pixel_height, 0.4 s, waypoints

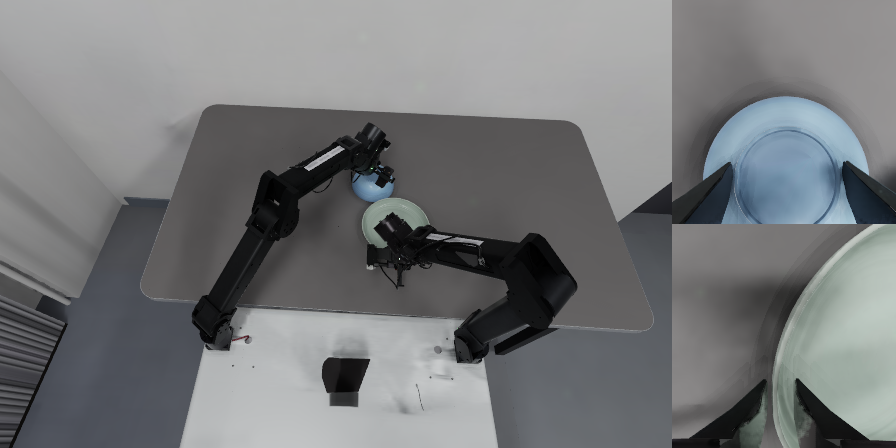R 176 880 434, 3 92 39, 5 -39 92, 16. L 127 844 695, 37 82 44, 76 0 -65, 64. Camera 911, 1 86 52, 100 -1 0

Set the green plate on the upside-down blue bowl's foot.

R396255030499500501484 L375172066499500500516
